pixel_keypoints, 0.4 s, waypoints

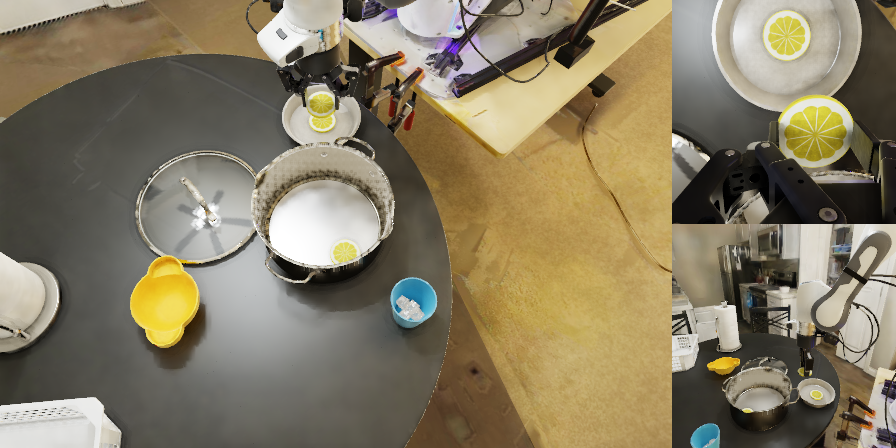R -27 -226 949, 3 42 91, 99 11 -8, 57. Camera 904, 0 -44 -90

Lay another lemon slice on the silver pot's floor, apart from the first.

R489333416482389428502399427
